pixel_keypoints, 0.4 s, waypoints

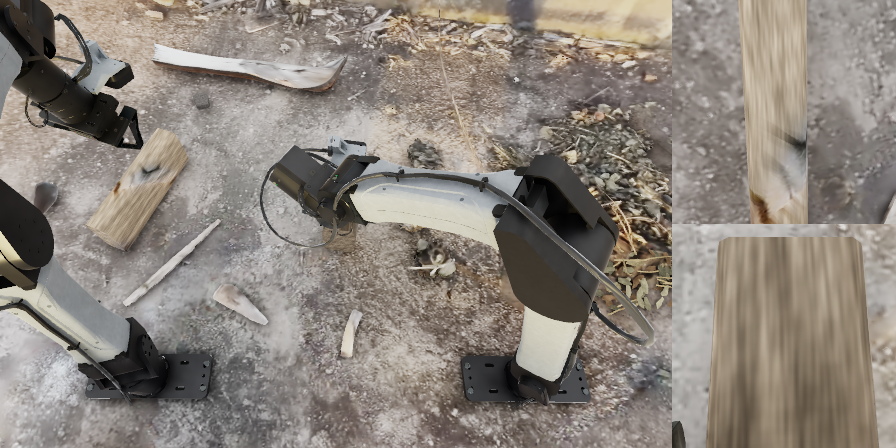R 16 -52 741, 10 -17 98, 99 13 -8, 85. L -376 -151 673, 9 26 96, 94 31 -17, 89. Camera 711, -1 -46 -89

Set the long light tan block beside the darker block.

R503454451480445461540455459 L234349550309413544260388540
